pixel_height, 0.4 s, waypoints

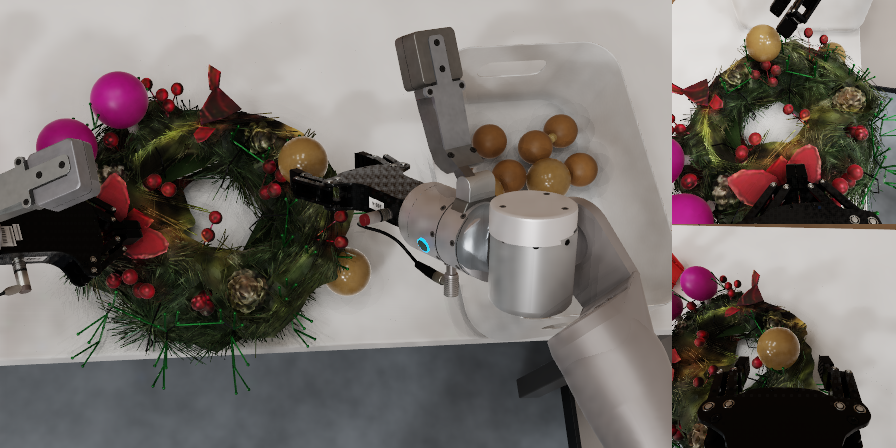R 122 730 347, -43 71 55, 89 22 41, 66. L -59 764 286, 77 57 28, 32 3 -95, 1. Camera 855, 16 92 37, 99 -17 0

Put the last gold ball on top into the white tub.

R322169123499501502501 L121249069496498504502
